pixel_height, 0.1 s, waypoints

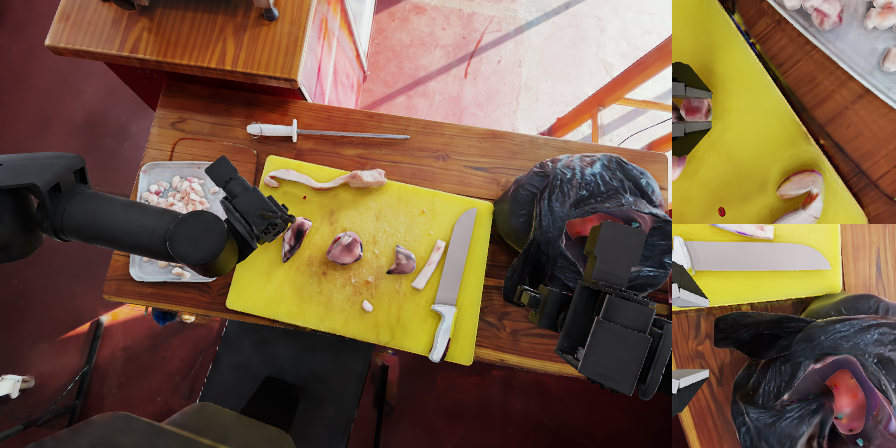R 346 548 -25, 25 96 14, 92 -19 -34, 53. L -130 694 121, 1 100 0, 74 0 67, 20. Camera 734, 0 98 19, 100 0 0

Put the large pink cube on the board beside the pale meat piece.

R543301186500500500501 L276228035501501501499
